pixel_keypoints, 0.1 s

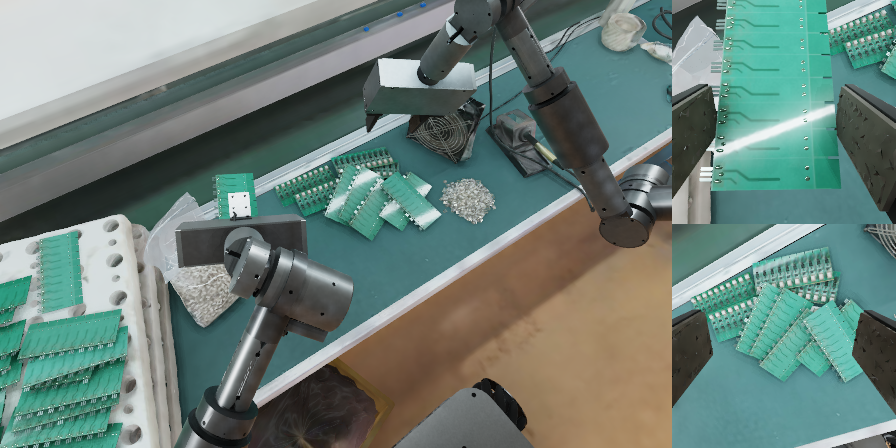R 100 -181 771, -20 21 96, 98 -3 21, 75. L -146 4 653, -24 -11 96, 97 -8 24, 59. Camera 810, 0 -50 -86

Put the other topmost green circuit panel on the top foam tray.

R587297501537347502584349500 L357534470387512475335522475
